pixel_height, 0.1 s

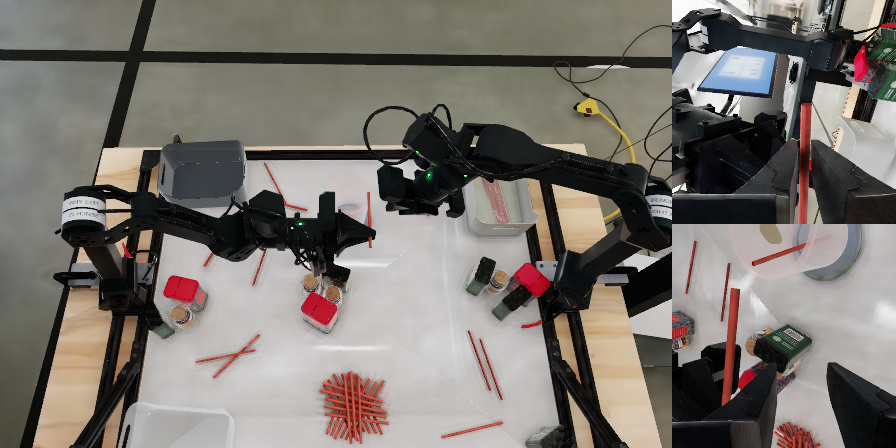R 108 830 418, -53 85 -2, 84 53 5, 25. L 54 823 365, 100 2 -1, -2 98 -17, 6. Camera 1049, -1 91 42, 100 1 0

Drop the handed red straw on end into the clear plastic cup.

R402206197502493491501 L362225223479502499494
